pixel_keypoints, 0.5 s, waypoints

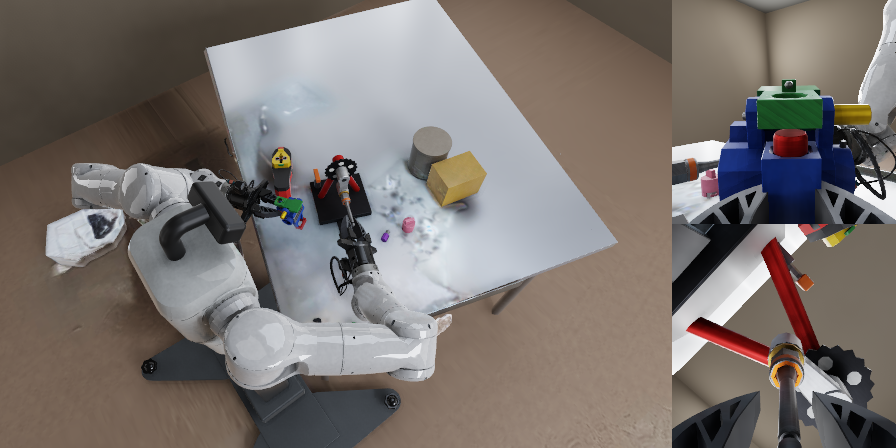R 47 -10 1271, -22 -84 49, -71 -21 -68, 29. L -157 -42 1258, 92 26 -30, -38 82 -43, 25. Camera 1199, 0 -51 -86

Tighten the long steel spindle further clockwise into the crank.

R525538509521489511507482507 L410463500445483504447474496
